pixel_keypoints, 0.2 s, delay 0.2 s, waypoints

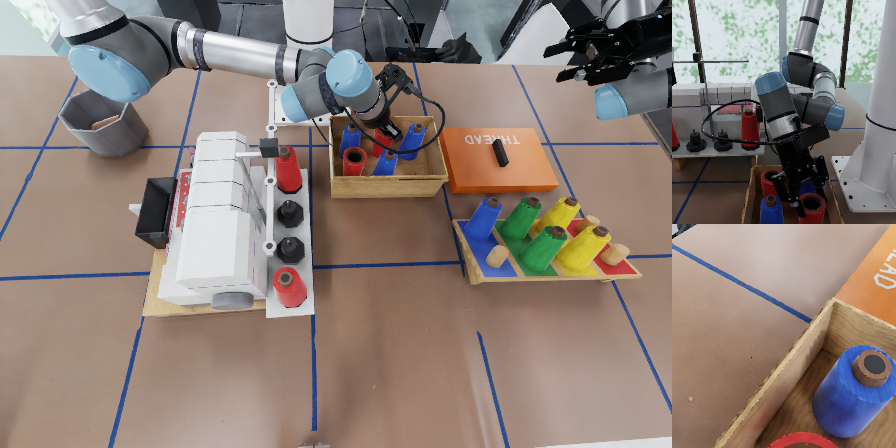R 143 -263 785, 40 4 92, 62 72 -30, 65. L 433 -318 553, -94 17 28, -4 -91 42, 70. Camera 705, 5 -42 -91

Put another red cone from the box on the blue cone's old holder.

R540329479547348475557363491 L791230501708239503726286498
